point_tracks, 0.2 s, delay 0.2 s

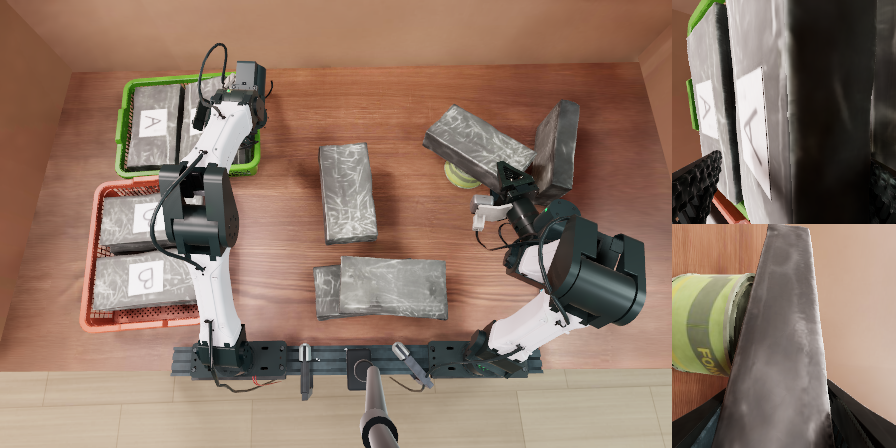R 359 -111 874, -26 -83 49, -8 -48 -87, 49. L -284 -223 927, -65 -4 76, 74 21 64, 88. Camera 913, -2 -31 -95
0: (524.9, 218.9, 0.816)
1: (493.9, 183.0, 0.904)
2: (502.6, 164.5, 0.844)
10: (238.4, 120.7, 0.835)
11: (235.8, 137.1, 0.961)
12: (192.6, 120.1, 0.892)

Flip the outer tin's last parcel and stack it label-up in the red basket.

0: (530.0, 210.4, 0.770)
1: (499.2, 167.7, 0.840)
2: (503.0, 159.9, 0.817)
10: (232.1, 116.2, 0.820)
11: (241.9, 131.2, 0.951)
12: (195.3, 120.3, 0.899)
